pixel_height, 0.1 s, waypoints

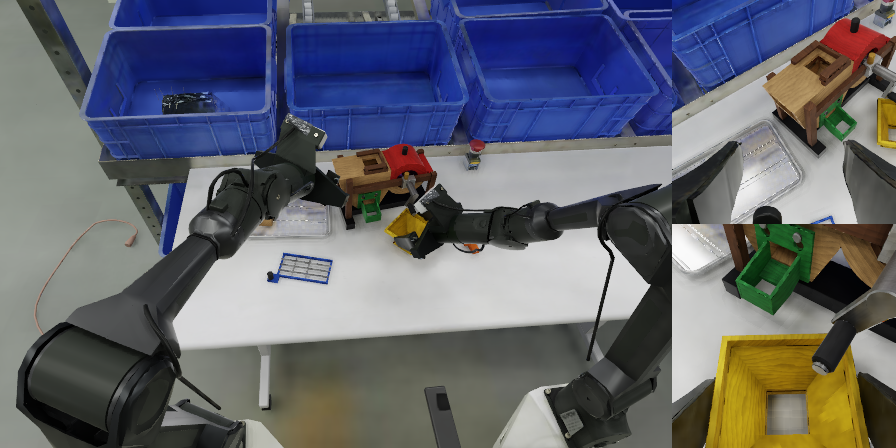R 162 678 532, -58 64 50, 65 1 76, 81. L -34 486 505, 31 58 76, 87 15 -47, 59. Camera 733, 0 78 63, 100 0 0

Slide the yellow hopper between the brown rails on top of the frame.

R413231056500499499489 L316163256545515491501
